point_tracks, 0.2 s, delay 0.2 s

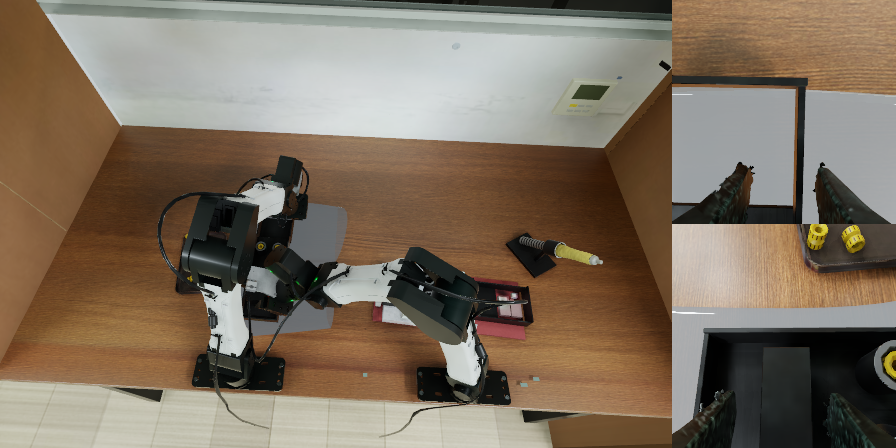R -179 174 902, -70 28 66, 9 -88 47, 45. L -124 -42 1053, 2 8 100, 100 8 -2, 34. Camera 925, 2 -52 -85
0: (292.8, 288.1, 0.823)
1: (259.0, 309.7, 0.886)
2: (263.9, 283.6, 0.917)
10: (285.3, 203.4, 0.933)
11: (301.4, 209.9, 1.052)
12: (282.2, 208.4, 1.053)

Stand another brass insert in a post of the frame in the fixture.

0: (292.6, 291.1, 0.826)
1: (259.7, 313.2, 0.890)
2: (263.5, 286.6, 0.919)
10: (284.8, 204.9, 0.935)
11: (300.6, 211.7, 1.054)
12: (281.5, 210.7, 1.055)
